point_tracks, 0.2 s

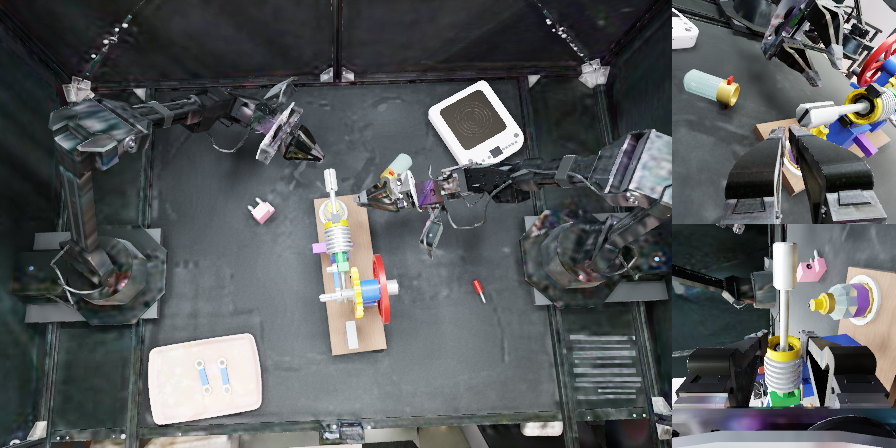R 48 -43 960, -95 20 22, 26 19 95, 27. L -38 -137 996, 87 50 5, -36 69 -63, 0. Camera 1053, 0 -23 -97
0: (423.3, 187.8, 0.933)
1: (358.5, 198.4, 0.938)
2: (363.7, 204.1, 0.982)
10: (264.0, 124.6, 0.990)
11: (314.8, 158.2, 0.990)
12: (318.7, 152.1, 1.002)

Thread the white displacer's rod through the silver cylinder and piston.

0: (423.2, 187.8, 0.933)
1: (358.4, 198.3, 0.938)
2: (363.7, 204.1, 0.982)
10: (269.4, 126.8, 0.990)
11: (320.0, 160.6, 0.989)
12: (323.9, 154.4, 1.001)
